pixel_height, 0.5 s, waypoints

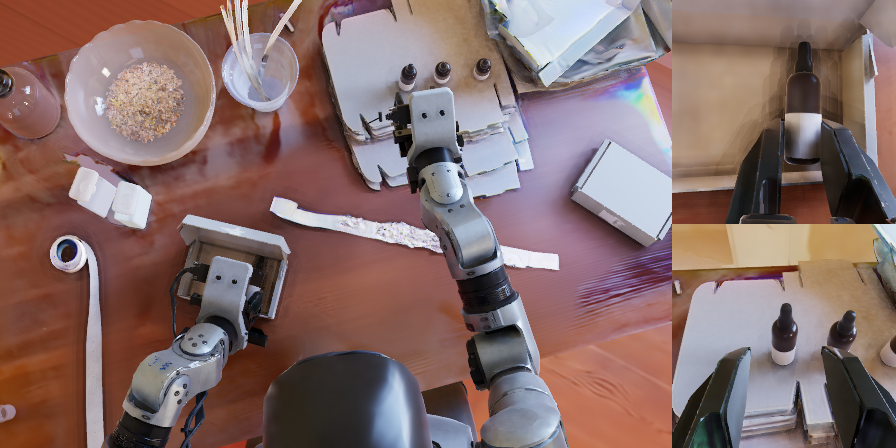R 102 926 316, -13 44 89, 99 0 15, 38. L -113 1013 75, 26 82 51, 95 -14 -26, 19. Camera 1029, 0 99 16, 100 0 0

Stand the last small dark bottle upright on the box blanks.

R417098103500500501501 L231309078506507493488
